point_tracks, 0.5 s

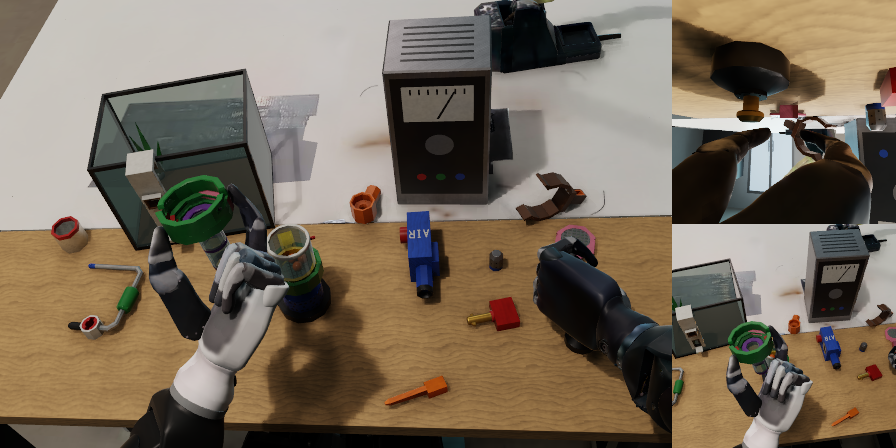R 273 53 795, 34 -26 91, -94 -14 31, 27, tips -19 76 180, -21 128 189, -26 87 129, -44 91 126, -64 96 121. L -121 -5 608, -48 -85 -22, 83 -52 20, 61, tips 9 84 159, 9 170 163, 19 114 109, 37 109 105, 54 114 103. Camera 710, -14 -63 -76
0: (573.3, 309.2, 0.686)
1: (597.9, 273.8, 0.788)
2: (555.1, 267.2, 0.802)
3: (-0.019, 0.076, 0.180)
4: (-0.021, 0.128, 0.189)
5: (-0.026, 0.087, 0.129)
6: (-0.044, 0.091, 0.126)
7: (-0.064, 0.096, 0.121)
10: (265.6, 331.0, 0.634)
11: (236.4, 194.2, 0.616)
12: (155.4, 242.3, 0.600)
13: (0.009, 0.084, 0.159)
14: (0.009, 0.170, 0.163)
15: (0.019, 0.114, 0.109)
16: (0.037, 0.109, 0.105)
17: (0.054, 0.114, 0.103)

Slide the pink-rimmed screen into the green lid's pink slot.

0: (571.2, 307.5, 0.704)
1: (597.7, 273.0, 0.805)
2: (550.7, 265.8, 0.821)
3: (-0.019, 0.077, 0.180)
10: (265.5, 331.0, 0.634)
11: (214.6, 207.1, 0.611)
12: (177.9, 228.9, 0.604)
16: (0.036, 0.109, 0.105)
